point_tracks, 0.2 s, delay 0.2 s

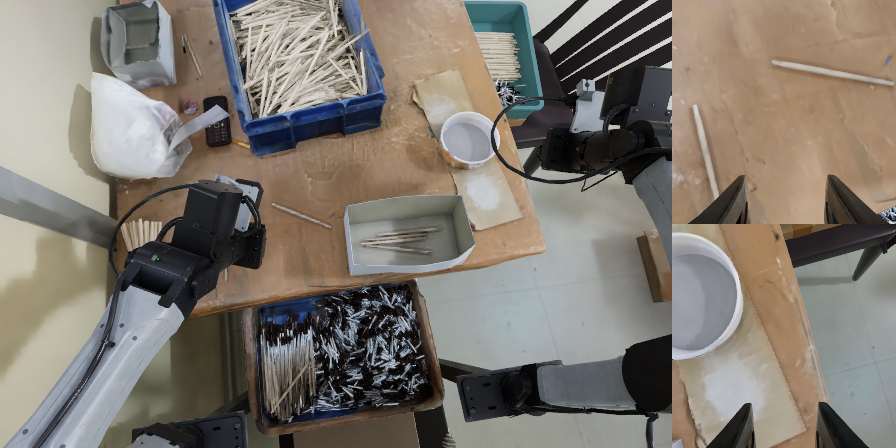R 390 -129 659, 5 -17 98, 99 11 -3, 32. L -153 16 645, 12 -17 98, 98 19 -9, 40. Camera 760, 0 -29 -96
0: (594.3, 150.9, 0.541)
1: (536.8, 151.1, 0.660)
2: (565.6, 154.0, 0.658)
10: (220.4, 248.8, 0.527)
11: (265.7, 236.0, 0.642)
12: (233.6, 229.6, 0.647)

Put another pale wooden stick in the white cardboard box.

0: (594.3, 150.8, 0.541)
1: (536.8, 151.2, 0.660)
2: (565.6, 154.1, 0.658)
10: (193.0, 258.3, 0.540)
11: (234.6, 237.8, 0.658)
12: (201.1, 239.0, 0.657)
